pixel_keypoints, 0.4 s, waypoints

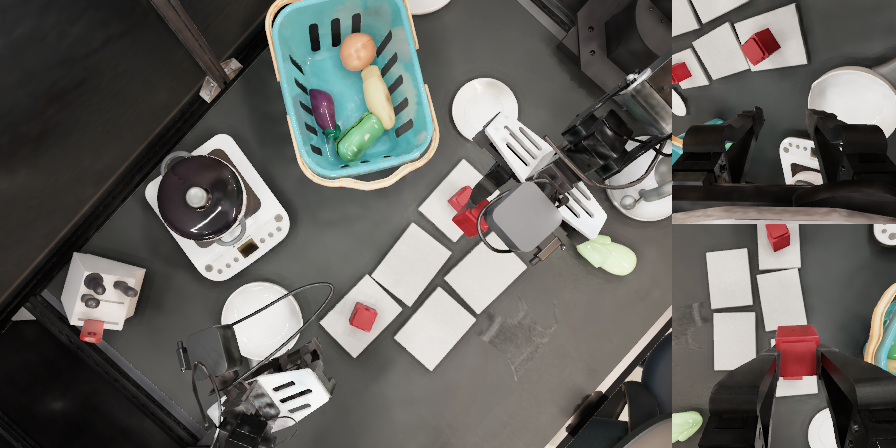R 166 -12 585, -40 39 83, -70 -71 0, 31. L -45 161 644, 27 -38 89, -80 43 42, 47. Camera 781, 1 -2 -100

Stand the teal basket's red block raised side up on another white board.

R740532611685586605672574605 L414748428413730442452667483
